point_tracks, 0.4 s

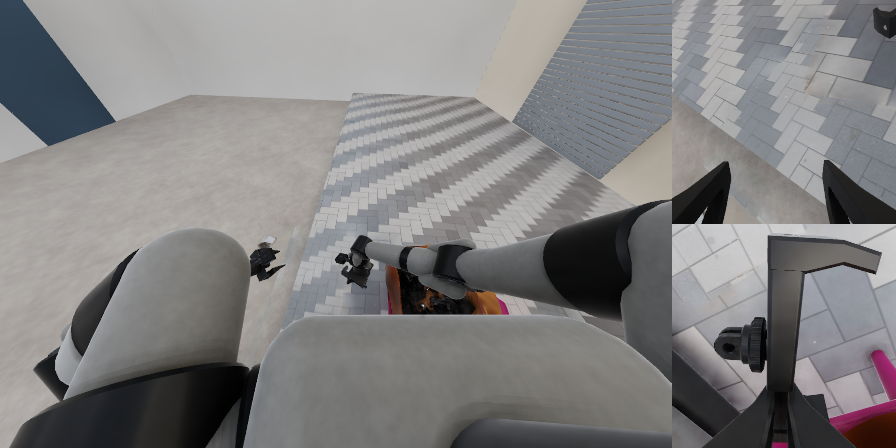R 94 239 786, -1 71 70, 57 -57 59, 6. L -220 137 732, 64 -12 76, 45 86 -24, 56. Base. Camera 964, 0 -69 -72
0: (361.5, 265.2, 0.702)
1: (356.8, 283.5, 0.778)
2: (359.9, 278.8, 0.794)
10: (249.2, 268.5, 0.641)
11: (283.4, 268.0, 0.723)
12: (276.0, 250.4, 0.741)
base: (0.000, 0.000, 0.000)

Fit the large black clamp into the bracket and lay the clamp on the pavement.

0: (360.2, 269.0, 0.733)
1: (356.3, 285.2, 0.813)
2: (358.6, 281.7, 0.825)
10: (251.5, 273.7, 0.665)
11: (284.7, 271.9, 0.746)
12: (275.7, 256.4, 0.771)
